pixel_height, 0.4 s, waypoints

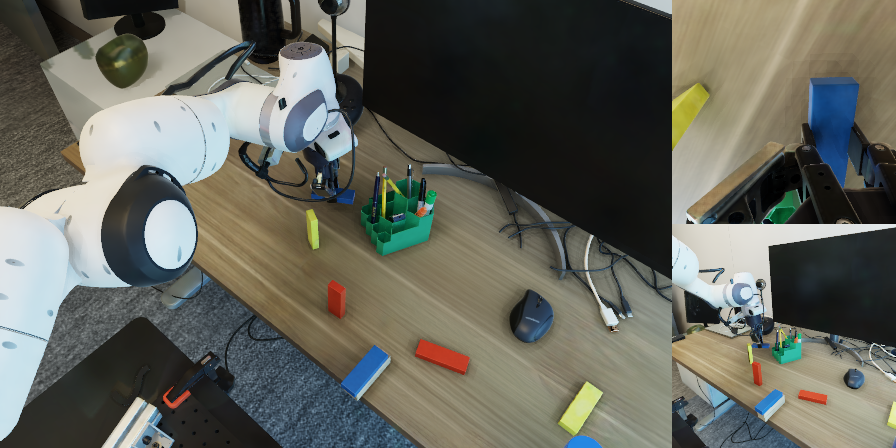R -8 843 766, 15 99 0, 19 -3 98, 29. Camera 887, 0 78 63, 100 0 0

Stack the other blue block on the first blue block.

R333173147502434502483
